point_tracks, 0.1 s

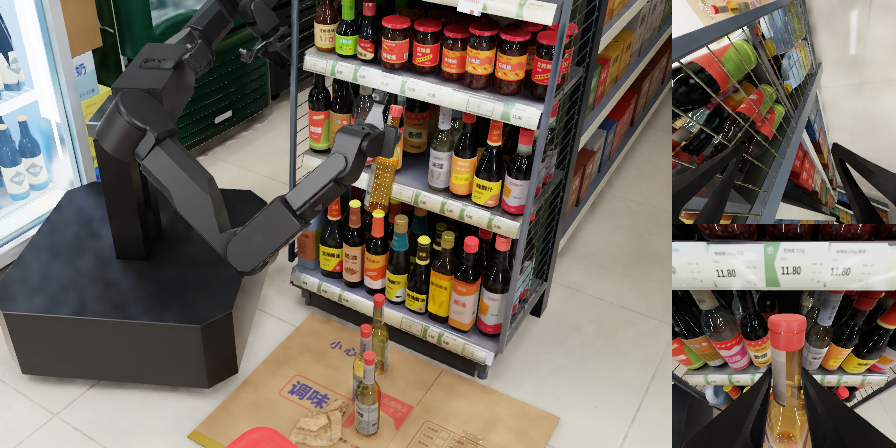R 124 -199 1726, 51 -18 84, 84 30 -45, 34. L -120 -428 2050, 55 73 42, -50 -11 86, 99. Camera 1467, 0 -83 -56
0: (365.5, 140.1, 1.625)
1: (380.8, 132.2, 1.738)
2: (401.7, 138.1, 1.714)
10: (264.4, 25.6, 2.000)
11: (281.0, 64.6, 2.101)
12: (301.2, 61.7, 1.998)

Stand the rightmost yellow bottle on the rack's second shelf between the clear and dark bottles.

0: (367.6, 138.3, 1.633)
1: (388.9, 132.7, 1.738)
2: (396.7, 134.8, 1.729)
